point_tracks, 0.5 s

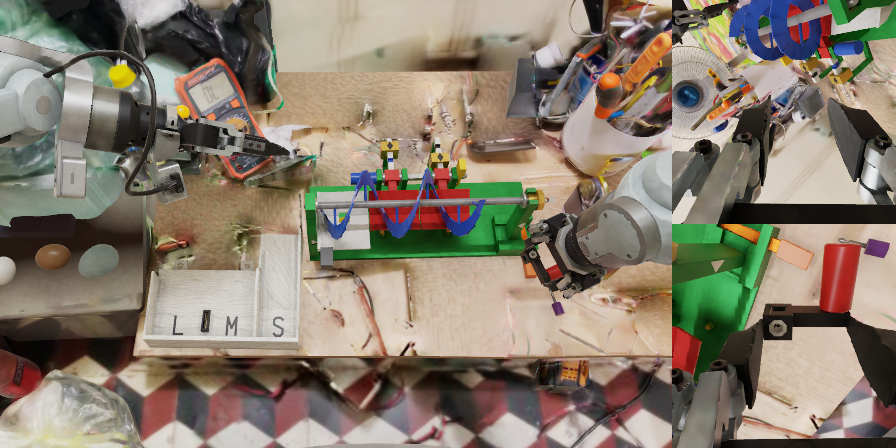R 273 56 789, -6 24 97, 42 89 -19, 50. L -77 -91 728, 87 11 48, -47 -13 87, 35. Camera 844, -1 -44 -90
0: (579.3, 248.0, 0.672)
1: (525.6, 242.6, 0.796)
2: (550.7, 289.4, 0.782)
10: (177.9, 133.7, 0.670)
11: (266.2, 150.9, 0.752)
12: (282.8, 151.8, 0.703)

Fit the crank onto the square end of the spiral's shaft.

0: (625.3, 206.5, 0.644)
1: (573.8, 208.4, 0.765)
2: (578.9, 229.7, 0.762)
10: (178.0, 133.7, 0.670)
11: (266.2, 150.7, 0.752)
12: (283.1, 151.7, 0.703)
